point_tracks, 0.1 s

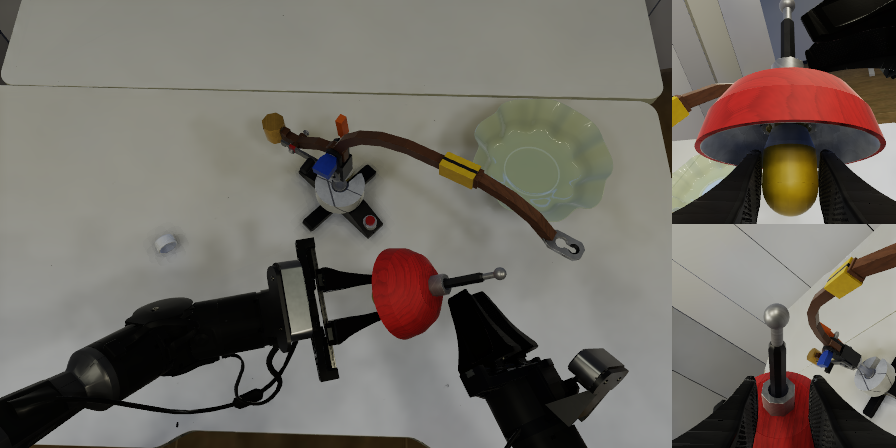R 131 79 551, -37 -82 43, 61 14 78, 24. L 48 76 602, 98 -16 15, 18 97 -14, 27. Camera 863, 0 -38 -93
0: (538.4, 428.3, 0.500)
1: (462.7, 305.6, 0.534)
2: (482.1, 306.7, 0.569)
10: (268.4, 317.7, 0.584)
11: (386.7, 318.9, 0.599)
12: (377.9, 274.0, 0.605)

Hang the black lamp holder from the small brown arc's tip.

0: (532.0, 418.5, 0.501)
1: (457.2, 296.5, 0.535)
2: (476.8, 298.3, 0.570)
10: (268.4, 317.7, 0.584)
11: (385.6, 313.6, 0.600)
12: (379.0, 279.3, 0.605)
